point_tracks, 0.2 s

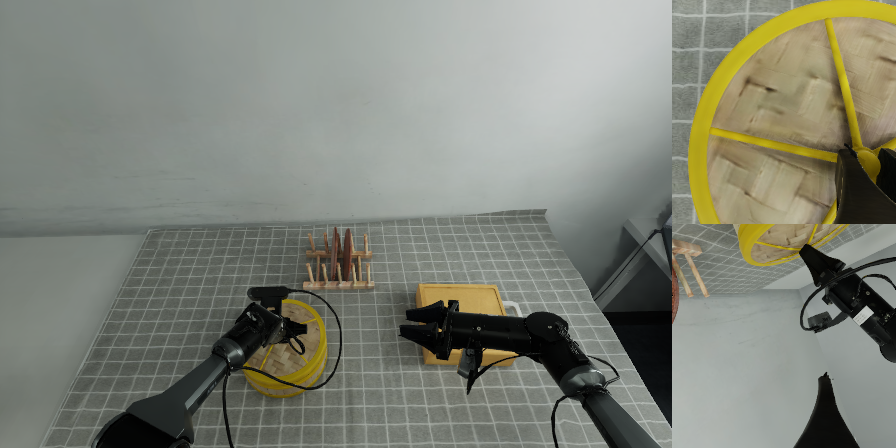R 139 188 668, -89 2 46, -41 38 -83, 43. L -135 254 840, 1 35 94, 100 -2 0, 15. Camera 890, -3 -70 -71
0: (478.3, 331.0, 0.613)
1: (413.7, 313.8, 0.694)
2: (405.6, 334.5, 0.642)
10: (269.8, 327.6, 0.728)
11: (286.4, 331.4, 0.840)
12: (271.8, 331.7, 0.840)

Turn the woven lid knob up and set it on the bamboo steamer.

0: (478.2, 331.1, 0.613)
1: (413.8, 313.8, 0.695)
2: (405.6, 334.7, 0.642)
10: (270.2, 328.3, 0.731)
11: (283.1, 333.2, 0.842)
12: (274.7, 333.3, 0.842)
